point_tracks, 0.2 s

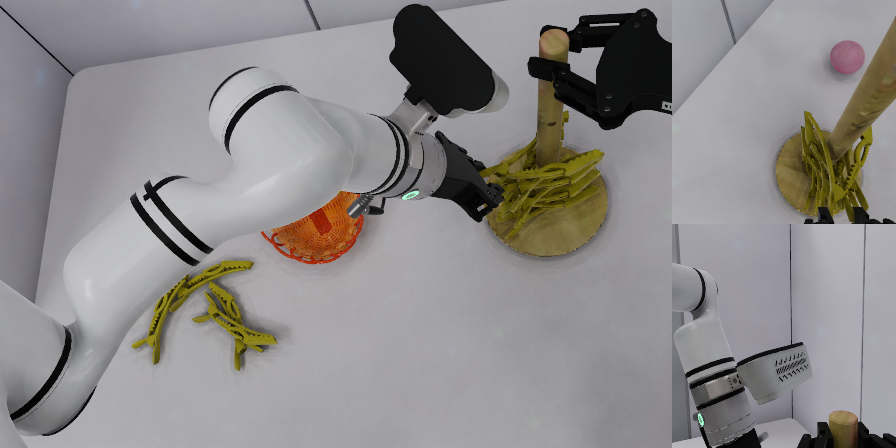R 162 -129 596, -86 -30 41, 41 -89 21, 22. L 140 -41 749, 55 5 83, 52 76 -38, 23. Camera 863, -22 -33 -92
0: (718.6, 88.9, 0.546)
1: (540.6, 76.4, 0.591)
2: (559.7, 30.3, 0.600)
10: (426.0, 168.1, 0.649)
11: (496.6, 198.4, 0.741)
12: (469.8, 164.8, 0.757)

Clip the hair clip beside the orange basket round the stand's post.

0: (718.4, 89.2, 0.546)
1: (545.5, 64.4, 0.593)
2: (554.7, 42.2, 0.598)
10: (435.3, 161.5, 0.648)
11: (501.7, 188.0, 0.742)
12: (481.7, 163.0, 0.754)
